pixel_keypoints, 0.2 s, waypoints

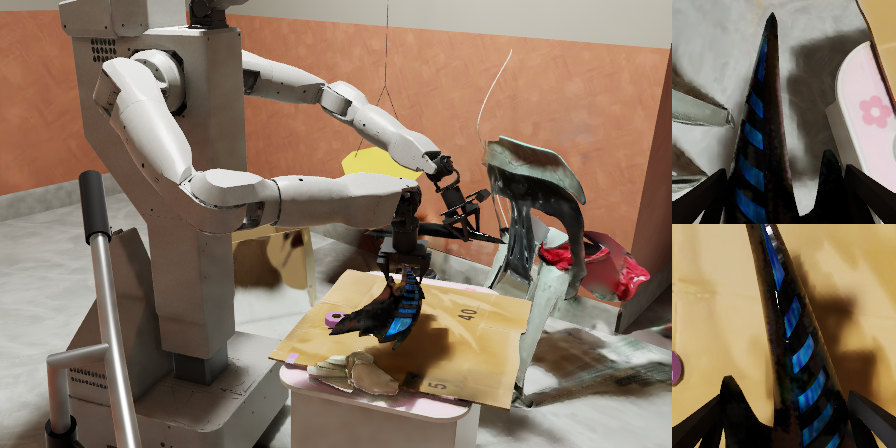R 161 128 1550, 3 87 50, 98 8 -20, 74. L 387 30 1880, 43 90 -3, -60 26 -76, 73. Camera 791, 0 -94 -34

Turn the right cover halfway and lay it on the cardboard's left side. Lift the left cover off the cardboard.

R573517506562577507584582508 L616460500629520507638513491
